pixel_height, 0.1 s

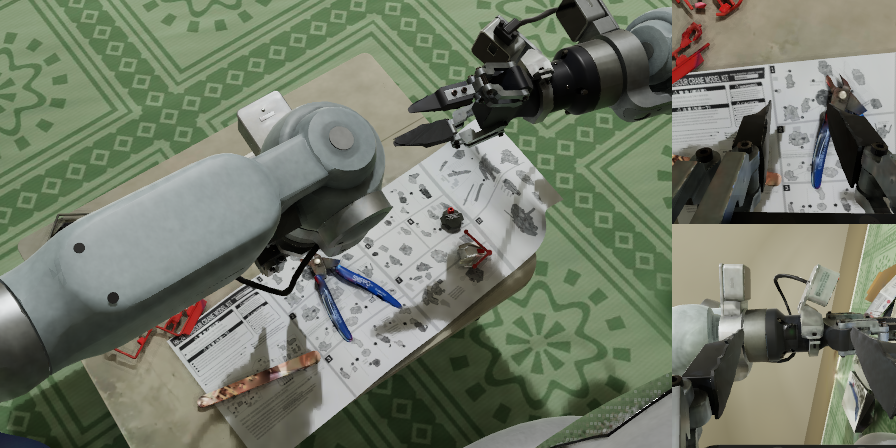R 70 718 473, -93 -9 -36, -13 99 11, 68. L -54 872 402, -15 97 17, 84 3 53, 35. Camera 950, 0 89 45, 100 0 0

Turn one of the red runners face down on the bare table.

R409125232500500500499 L257247087502489504508
